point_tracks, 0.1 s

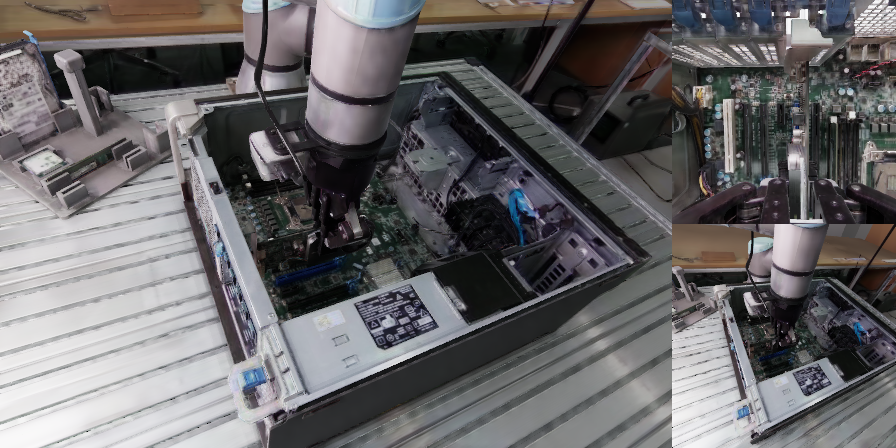R -14 20 503, -15 65 74, -42 -72 55, 16. Camera 494, 15 -65 -75
0: (339.4, 166.3, 0.414)
1: (330.7, 250.7, 0.493)
2: (319.0, 229.3, 0.513)

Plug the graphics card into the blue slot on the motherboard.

0: (330.6, 173.0, 0.417)
1: (320.8, 251.1, 0.500)
2: (314.4, 238.8, 0.512)
